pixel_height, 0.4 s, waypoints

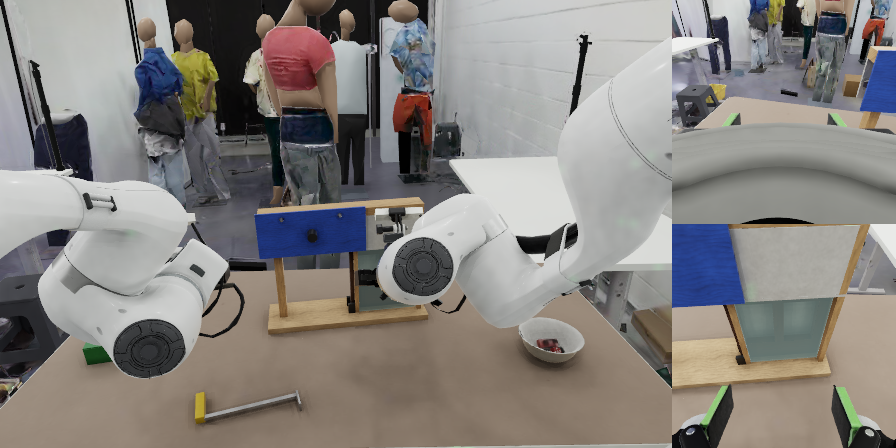R 93 415 747, 0 51 86, 100 0 0, 88. L -284 349 700, -23 20 95, 97 1 23, 88. Camera 581, -2 37 93, 100 4 0

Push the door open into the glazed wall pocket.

R398277171497500500501 L186267232500500500500
